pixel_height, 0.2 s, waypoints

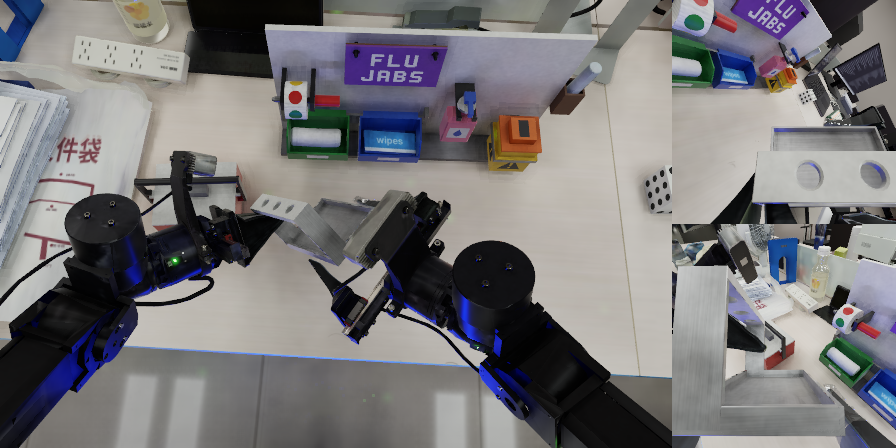R 12 540 165, -76 33 56, 60 0 80, 83. L -64 565 194, 83 31 45, 50 -77 -39, 3. Camera 759, 1 95 31, 100 -1 0

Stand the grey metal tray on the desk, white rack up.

R418272230496517497501 L271223178507497509497
